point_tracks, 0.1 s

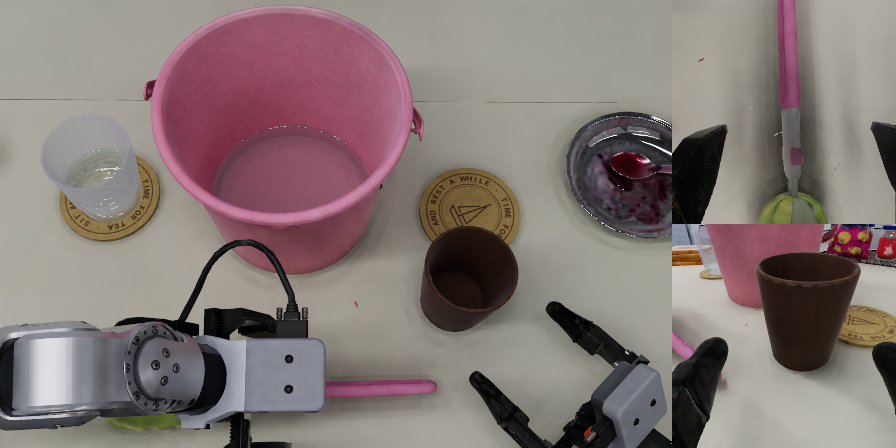R 161 109 648, -67 -63 39, 74 -60 30, 82. L -45 137 628, 50 26 83, 1 95 -30, 83. Camera 693, 0 -42 -91
0: (642.7, 458.6, 0.601)
1: (484.4, 392.7, 0.633)
2: (564.9, 313.7, 0.663)
10: (184.7, 376.9, 0.528)
11: (280.7, 455.7, 0.612)
12: (282.3, 328.3, 0.643)

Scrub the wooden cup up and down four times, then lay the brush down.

0: (642.4, 458.6, 0.601)
1: (483.8, 393.0, 0.633)
2: (565.0, 313.5, 0.663)
10: (184.8, 377.0, 0.528)
11: (280.7, 453.6, 0.613)
12: (282.3, 330.1, 0.643)
